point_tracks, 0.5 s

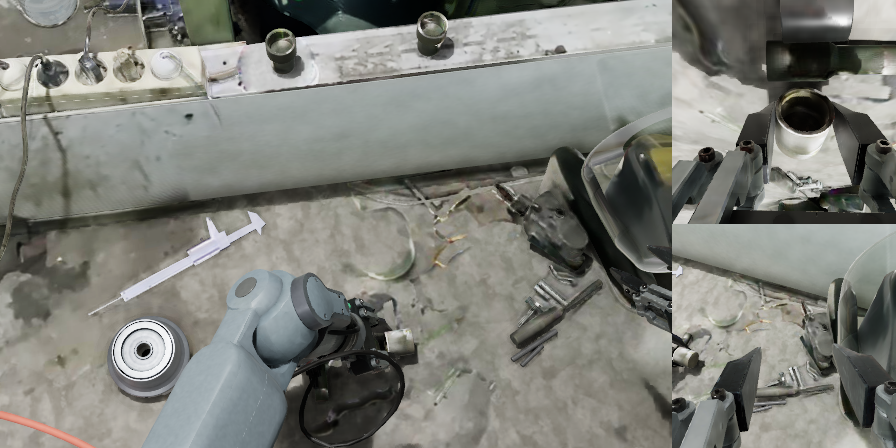R 318 41 960, -37 -32 87, 86 -48 19, 49. L 72 159 1193, 47 21 86, -24 -90 36, 35. Camera 1201, 0 -36 -93
0: (720.0, 307.7, 0.855)
1: (610.4, 278.4, 0.953)
2: (662.0, 246.9, 0.966)
10: (349.4, 334.7, 1.090)
11: (385.5, 324.9, 1.203)
12: (396.3, 364.6, 1.183)

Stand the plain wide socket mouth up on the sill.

0: (720.1, 307.6, 0.855)
1: (610.3, 278.4, 0.953)
2: (662.2, 246.7, 0.966)
10: (350.1, 330.7, 1.076)
11: (390.1, 333.3, 1.183)
12: (394.1, 347.9, 1.176)
